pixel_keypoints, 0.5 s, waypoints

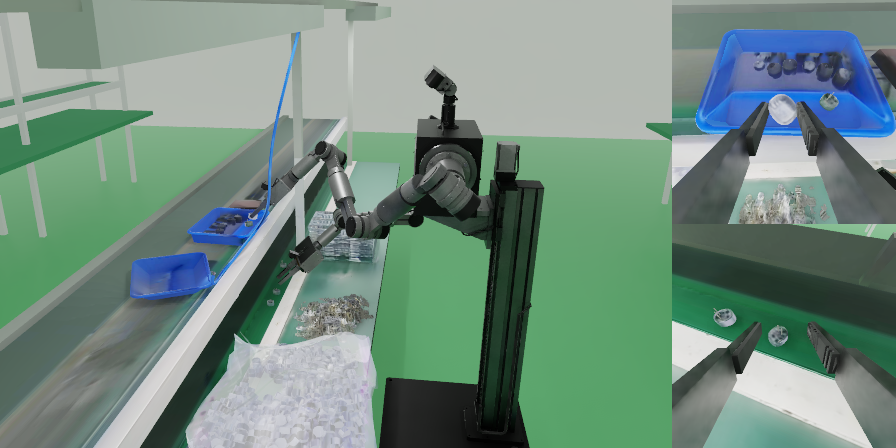R -199 197 2138, -74 67 8, -21 -34 92, 45. L -258 -35 1884, -71 62 35, 16 -34 93, 26. Camera 973, 0 -94 -34

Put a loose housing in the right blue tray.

R469550500446588503444579498 L430449505406481500404486506
